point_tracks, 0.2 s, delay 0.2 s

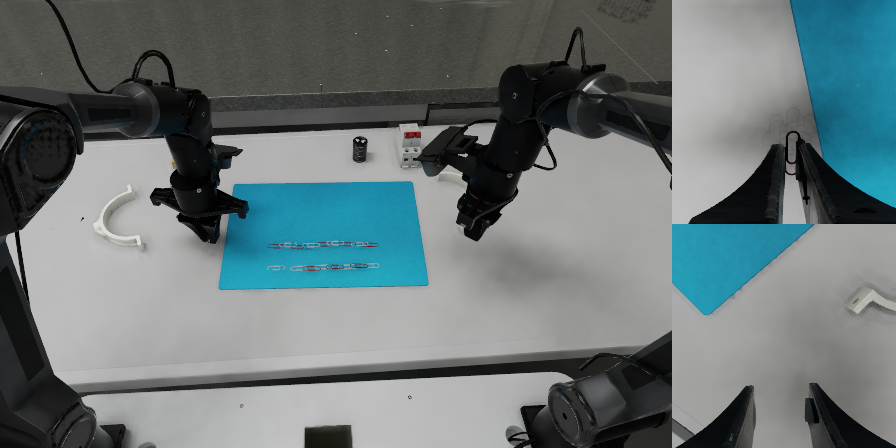R 202 1 648, 1 67 74, 63 -58 52, 26. L -201 14 728, 0 65 76, 98 14 -13, 8. Camera 596, 0 -64 -76
0: (499.9, 159.8, 0.559)
1: (470.3, 234.6, 0.636)
2: (485.3, 215.7, 0.660)
10: (191.7, 178.2, 0.637)
11: (218.3, 234.0, 0.726)
12: (201.8, 231.5, 0.730)

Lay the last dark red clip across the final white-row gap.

0: (499.7, 159.9, 0.559)
1: (470.0, 234.9, 0.636)
2: (485.3, 215.7, 0.660)
10: (223.1, 180.6, 0.612)
11: (243.3, 238.8, 0.701)
12: (232.5, 234.3, 0.706)
